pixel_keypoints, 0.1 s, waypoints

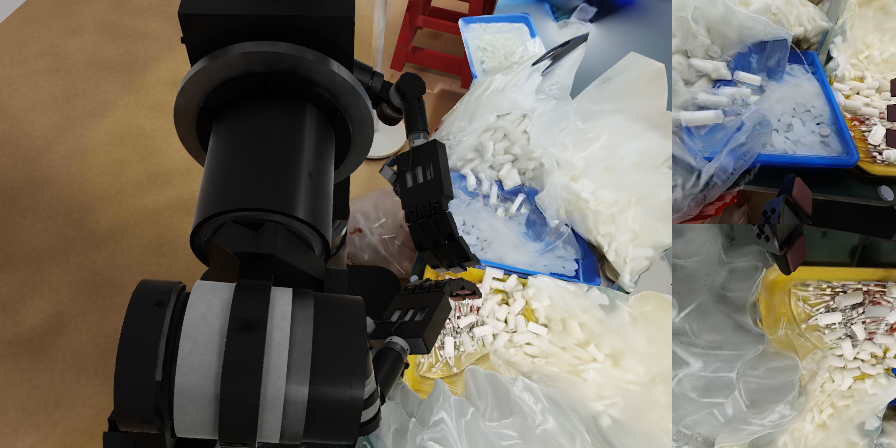R 165 251 1128, -22 15 96, 96 -14 24, 117, tips -37 84 167, 67 208 225, 65 238 202, 64 257 170. L 232 -14 1320, -30 77 57, -72 -57 39, 117, tips -34 -91 164, 50 -215 210, 49 -244 186, 48 -262 153. Base. Camera 1154, 0 -58 -82

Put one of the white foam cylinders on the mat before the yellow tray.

R611698497t500500500i500500500m500500500r499500500 L624428497578466498628519496t499500500i499500500m499500500r500500500 B500500499
